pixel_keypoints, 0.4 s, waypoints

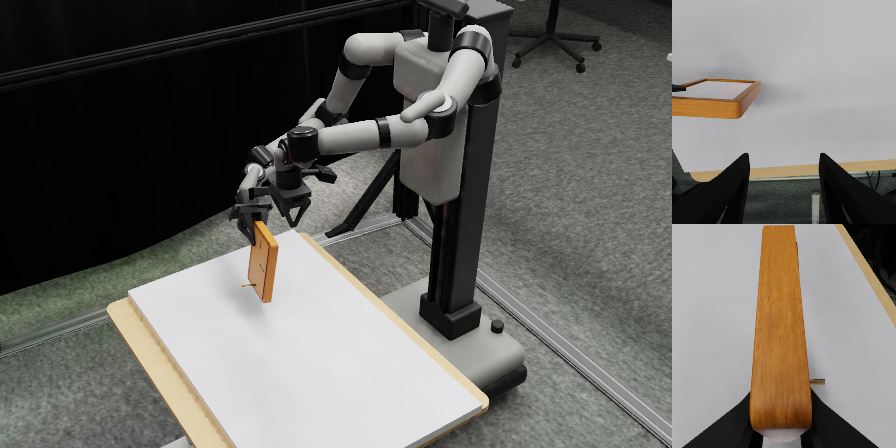R -194 42 1961, 26 87 -41, -90 7 -42, 20. L -105 -15 1766, -2 82 58, 46 52 -72, 45. Camera 1292, 0 -83 -56

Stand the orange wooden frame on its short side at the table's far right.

R392462495412521496405524502 L454423500462504498449480501
